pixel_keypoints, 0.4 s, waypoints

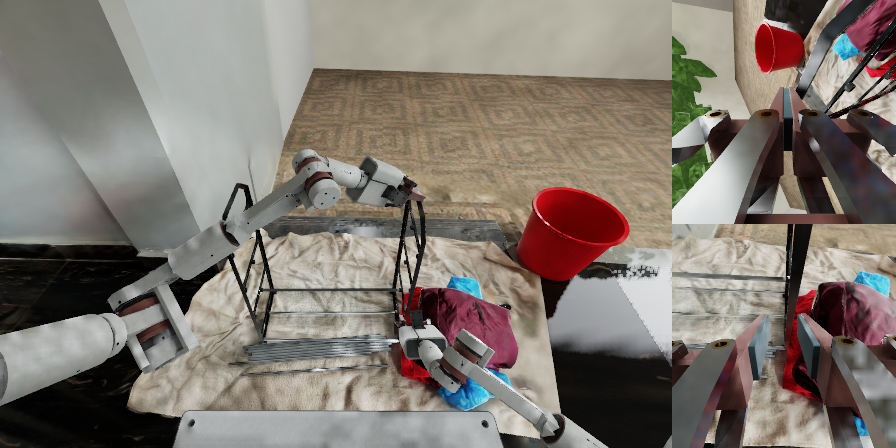R 189 252 841, 3 -1 100, 100 -6 -3, 25. L 186 -63 726, 74 10 67, -48 77 41, 0. Base. Camera 1029, 0 -71 -71

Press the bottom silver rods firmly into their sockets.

R570667544556653537568647538 L548444502578466503583455504 B500500500
